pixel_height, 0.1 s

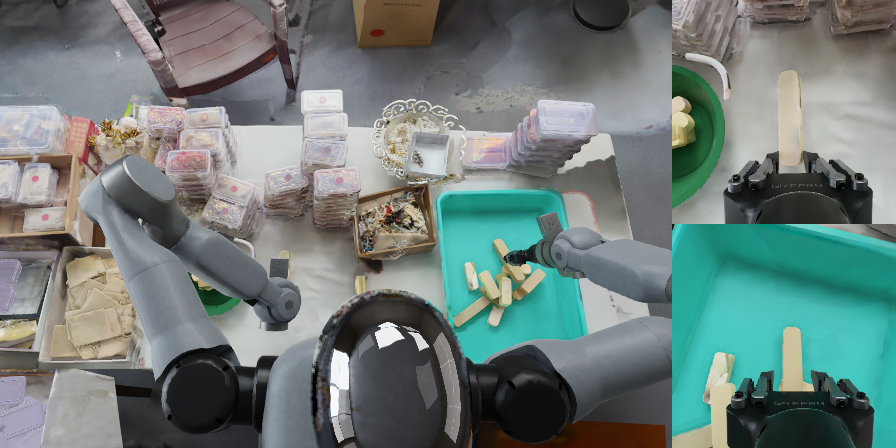R 495 1253 384, -8 97 25, 96 1 29, 45. L -125 1257 289, -5 95 30, 100 7 -4, 29. Camera 1329, 1 94 35, 100 -1 0

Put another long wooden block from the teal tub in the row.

R511257055493499498501 L295293072498500498471
